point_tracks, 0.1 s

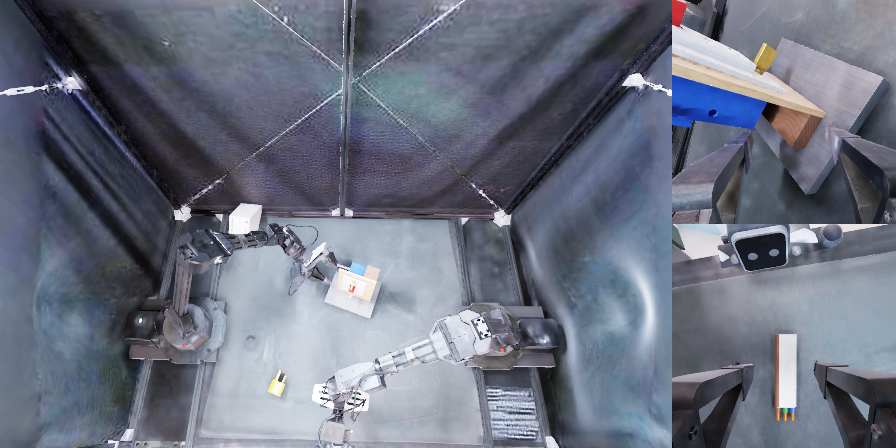R 11 522 1088, -4 65 76, -98 -16 8, 47. L -5 173 1231, 74 64 20, -64 58 51, 57. Camera 1251, 1 -44 -90
0: (341.9, 391.7, 0.997)
1: (351.2, 407.1, 1.085)
2: (328.2, 402.4, 1.091)
10: (307.0, 253.7, 1.207)
11: (327.2, 282.7, 1.250)
12: (342.3, 270.7, 1.211)

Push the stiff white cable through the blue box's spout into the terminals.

0: (342.2, 393.1, 0.995)
1: (351.4, 408.4, 1.083)
2: (328.3, 403.7, 1.088)
10: (306.9, 253.8, 1.207)
11: (327.0, 282.8, 1.251)
12: (342.3, 270.8, 1.211)
